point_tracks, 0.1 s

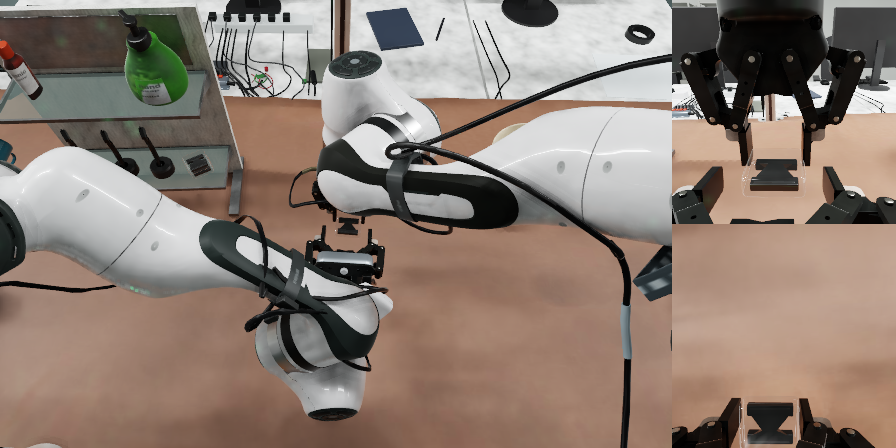R 26 -14 836, 0 53 85, 100 8 -5, 51. L 22 11 825, 8 -72 69, 100 7 -4, 85. Camera 887, 1 -53 -85
0: (350.8, 179.3, 0.735)
1: (331.1, 215.6, 0.838)
2: (367.0, 218.4, 0.834)
10: (342.8, 279.4, 0.743)
11: (373.9, 231.5, 0.823)
12: (320.6, 227.5, 0.828)

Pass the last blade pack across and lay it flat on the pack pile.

0: (350.8, 179.5, 0.735)
1: (341.2, 216.5, 0.837)
2: (356.8, 217.7, 0.836)
10: (342.9, 280.8, 0.740)
11: (374.3, 232.8, 0.821)
12: (321.0, 228.7, 0.825)
